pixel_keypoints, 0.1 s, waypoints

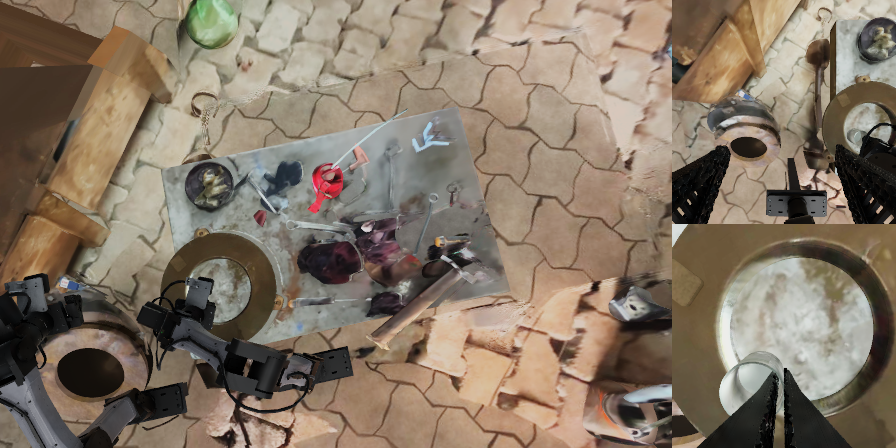R -357 214 1387, 6 -20 98, 98 21 -2, 8. L -619 180 1136, -11 -26 96, 98 -21 6, 94. Camera 1457, 0 -18 -98

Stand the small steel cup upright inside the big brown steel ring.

R357643515370617513376619513 L199658500
